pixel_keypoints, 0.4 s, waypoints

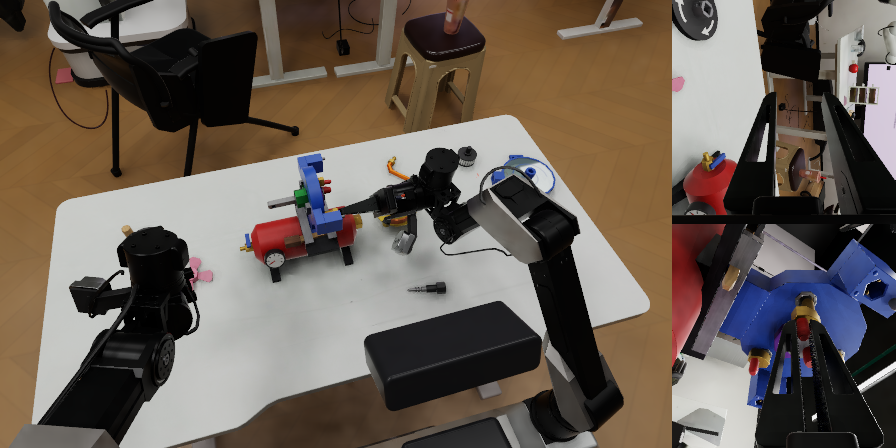R 17 -25 815, -96 22 -16, 15 -7 -99, 8. L -290 30 670, -52 -42 75, -1 -87 -49, 27. Camera 805, 0 -57 -82

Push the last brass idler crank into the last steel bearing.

R562463498501484493503482502 L329591500308508498315551502
